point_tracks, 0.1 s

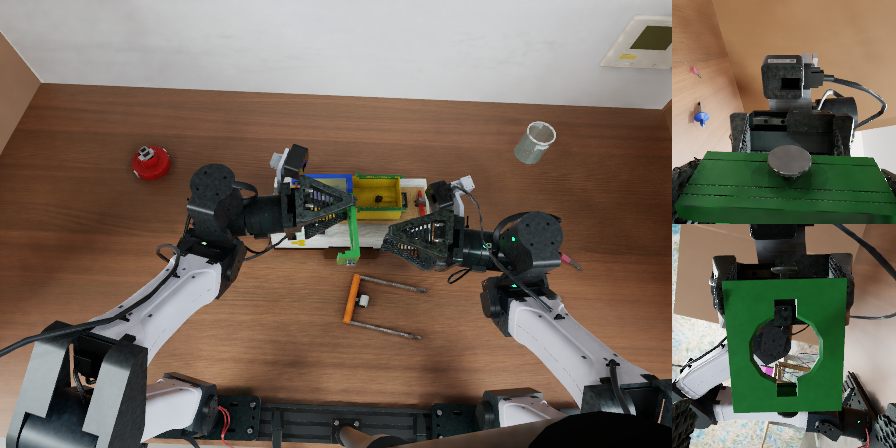R 86 21 631, -99 -12 1, -2 24 97, 87. L 11 -25 640, 100 -8 5, 3 -22 -98, 76. Camera 836, 2 -45 -89
0: (476.9, 248.7, 0.629)
1: (400.9, 230.0, 0.579)
2: (389.8, 245.4, 0.683)
10: (261.6, 213.5, 0.634)
11: (344.9, 198.3, 0.593)
12: (341.6, 214.9, 0.687)

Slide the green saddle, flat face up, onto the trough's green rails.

0: (469.7, 248.6, 0.641)
1: (394.6, 226.3, 0.592)
2: (384.8, 245.3, 0.695)
10: (267.5, 219.1, 0.650)
11: (347.6, 205.4, 0.630)
12: (346.0, 216.9, 0.682)
